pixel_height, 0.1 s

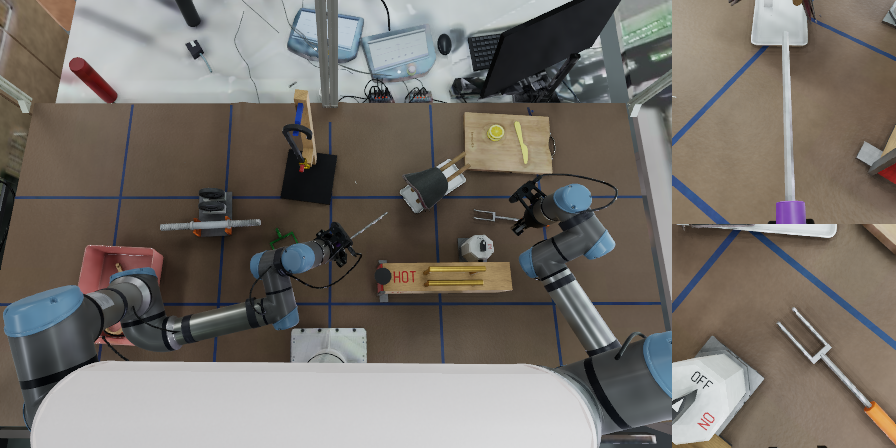R 589 1277 301, -2 100 1, 77 1 63, 30. L 10 1307 240, 39 88 28, 58 0 -81, 21. Camera 1460, 0 97 23, 100 0 0

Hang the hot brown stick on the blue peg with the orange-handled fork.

R538214181503449503501 L341245153500500500480
